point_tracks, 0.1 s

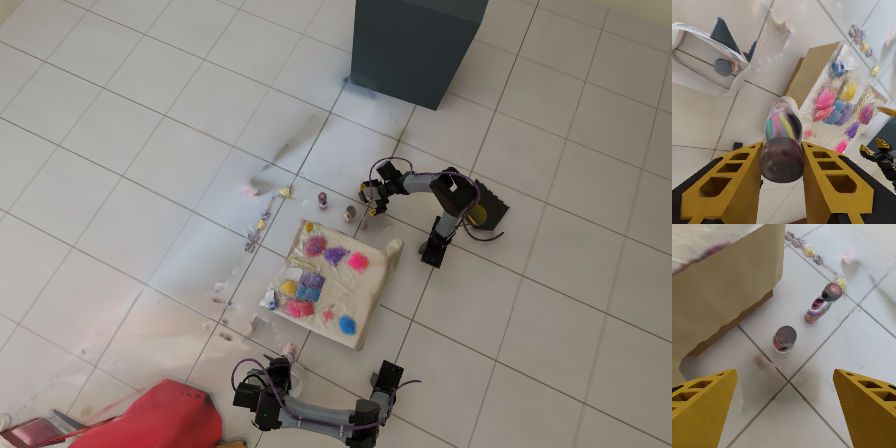R 133 -98 1357, -64 34 69, -35 -93 14, 92. L -172 469 1031, 0 -7 100, -8 -99 -7, 32. Camera 1285, 1 -25 -97
0: (387.9, 189.6, 1.274)
1: (371.7, 213.3, 1.350)
2: (362.2, 189.4, 1.365)
10: (276.2, 389.6, 0.911)
11: (282.4, 360.2, 1.029)
12: (283.9, 375.5, 1.033)

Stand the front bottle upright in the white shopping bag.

0: (387.9, 189.6, 1.300)
1: (372.3, 215.3, 1.359)
2: (361.0, 192.5, 1.383)
10: (274.6, 401.2, 0.900)
11: (277.9, 378.3, 1.020)
12: (278.3, 384.5, 1.019)
